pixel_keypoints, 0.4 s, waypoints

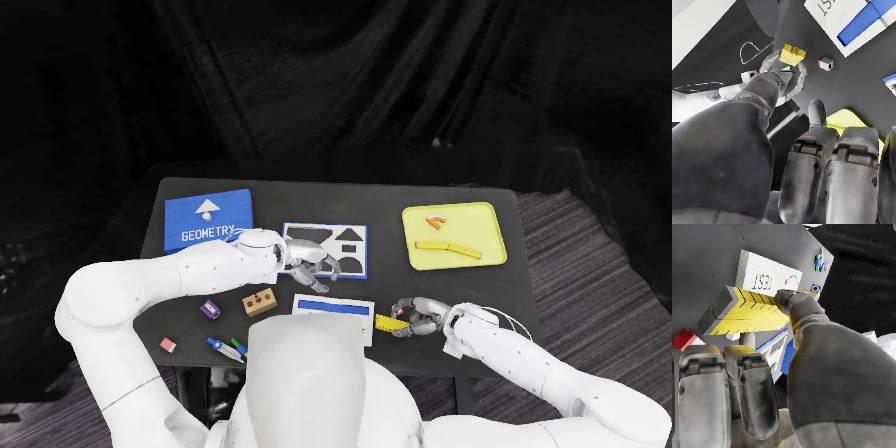R 160 271 1063, -73 54 42, -7 54 -84, 38, tips -47 -73 200, -46 -121 200, -22 -77 99, -3 -78 93, 16 -85 82. L -17 150 1010, 45 75 49, 45 -66 60, 25, tips -48 75 197, -48 107 195, -28 75 100, -8 77 94, 9 86 86. Camera 1154, 0 -43 -90

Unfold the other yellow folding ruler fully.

R591608513553634494555651500t500500500i500500500 L472545489501577498492602499t500501500i500499500r500500500l500500500
